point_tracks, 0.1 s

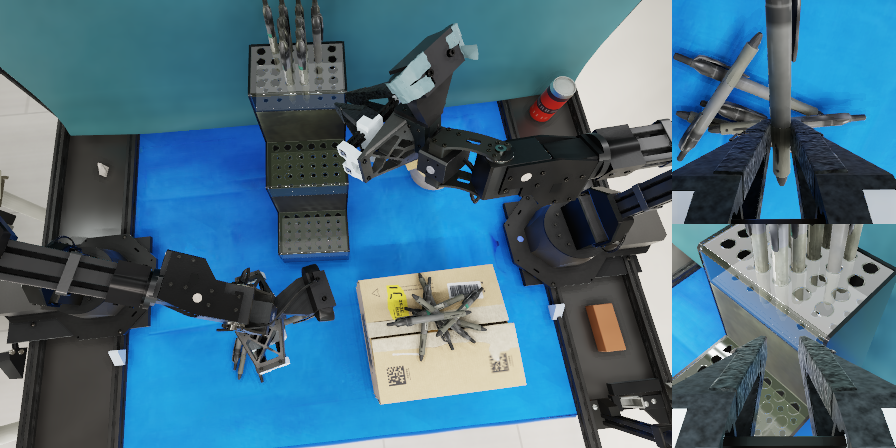R 15 -157 475, -70 -51 51, 68 -69 24, 17. L -115 182 647, 4 39 92, 33 86 -38, 9. Camera 779, 0 -29 -96
0: (423.0, 139.1, 0.414)
1: (337.7, 111.8, 0.470)
2: (357.1, 94.1, 0.480)
10: (254.0, 316.5, 0.536)
11: (272.8, 334.9, 0.641)
12: (268.5, 319.1, 0.652)

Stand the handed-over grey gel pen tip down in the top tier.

0: (425.0, 157.7, 0.415)
1: (339.5, 126.6, 0.470)
2: (359.2, 108.9, 0.479)
10: (249.3, 304.0, 0.514)
11: (278.1, 322.7, 0.619)
12: (275.5, 311.4, 0.627)
